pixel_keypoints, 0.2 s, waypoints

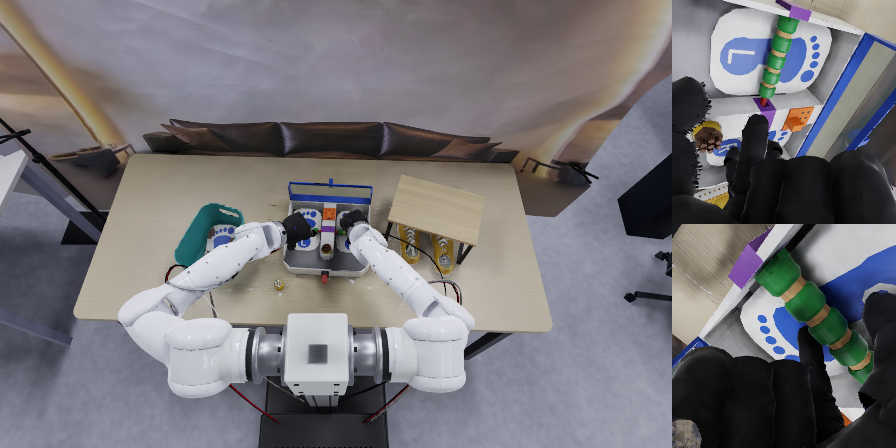R 62 33 1403, -3 49 87, -4 87 -49, 35, tips -47 -123 197, -26 -163 198, -42 -128 96, -29 -131 86, -8 -124 84. L -126 47 1284, -2 49 87, 64 -66 39, 36, tips -21 130 202, -13 170 188, -28 134 93, -16 135 89, 2 128 78. Camera 1279, 1 -49 -87

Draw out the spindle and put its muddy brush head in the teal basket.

R519488499517501501517525497l500500500 L459494500469512502456532499t501500500i501499499
